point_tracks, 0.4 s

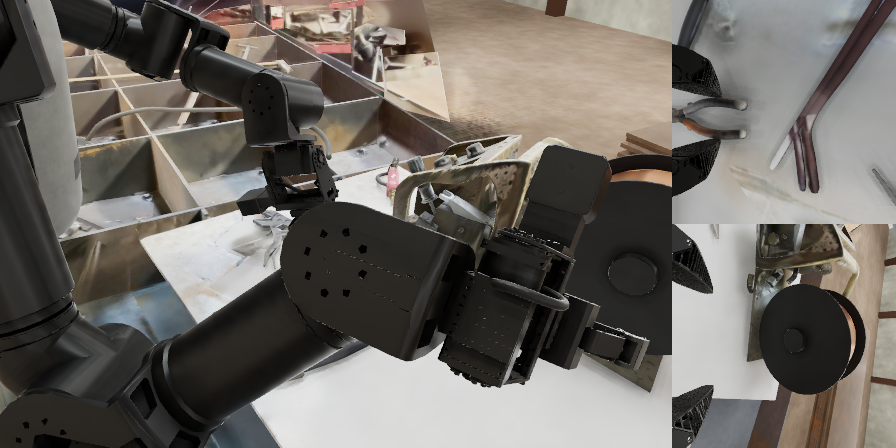R 239 100 592, 54 17 83, 77 31 -56, 92. L 8 123 991, 27 87 41, 43 -49 75, 44. Camera 641, 0 -86 -52
0: (542.3, 318.3, 0.493)
1: (518.5, 300.9, 0.624)
2: (628.8, 345.4, 0.561)
10: (320.4, 235.8, 0.942)
11: (348.4, 285.7, 1.015)
12: (332.2, 307.8, 0.967)

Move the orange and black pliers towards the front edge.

10: (320.5, 239.7, 0.944)
11: (343.6, 295.8, 1.003)
12: (337.7, 303.9, 0.985)
